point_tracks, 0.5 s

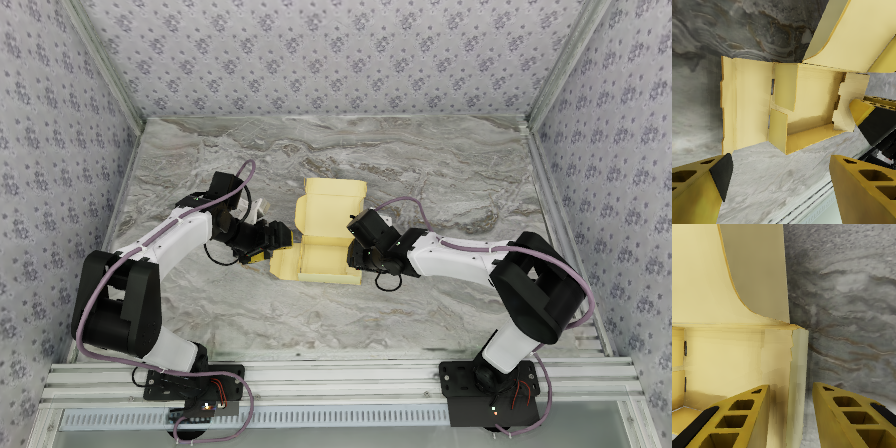R 61 77 1004, -26 9 96, 96 16 24, 28. L -132 58 963, 60 33 73, 79 -36 -49, 65. Camera 942, 0 -52 -86
0: (380.9, 256.1, 0.889)
1: (352.6, 255.5, 0.998)
2: (372.0, 258.5, 1.010)
10: (235.5, 233.1, 0.876)
11: (291.0, 243.4, 0.942)
12: (263.4, 256.1, 0.984)

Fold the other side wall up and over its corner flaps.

0: (373.6, 257.8, 0.891)
1: (358.9, 258.9, 1.009)
2: (375.3, 259.8, 1.011)
10: (234.3, 228.7, 0.870)
11: (291.9, 236.6, 0.931)
12: (265.5, 248.1, 0.980)
